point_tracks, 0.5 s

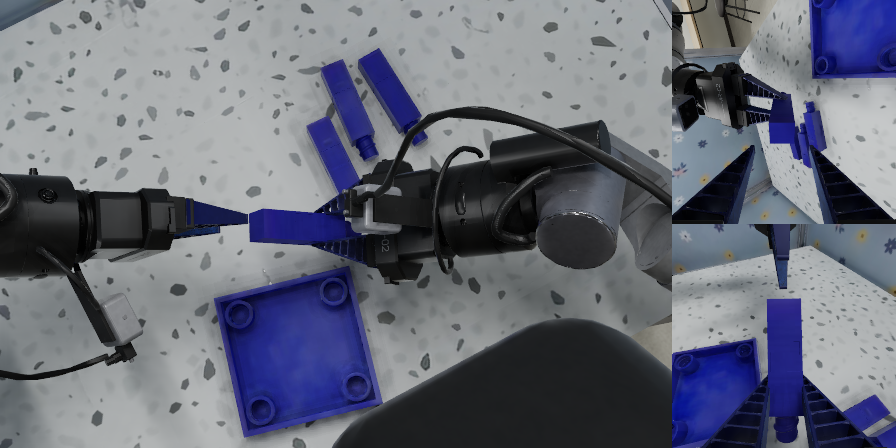R -17 6 889, -87 12 49, -5 -99 16, 30. L -109 2 828, 82 5 57, -57 16 80, 56. Camera 1012, 0 -16 -99
0: (423.7, 215.2, 0.831)
1: (320.8, 252.6, 0.886)
2: (318.7, 206.3, 0.893)
10: (106.3, 219.2, 0.759)
11: (207.5, 231.7, 0.859)
12: (243.8, 219.2, 0.798)

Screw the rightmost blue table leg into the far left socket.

0: (423.8, 215.3, 0.831)
1: (320.3, 238.8, 0.888)
2: (319.4, 220.1, 0.891)
10: (150.2, 218.9, 0.782)
11: (244.4, 232.5, 0.880)
12: (281.9, 220.4, 0.820)
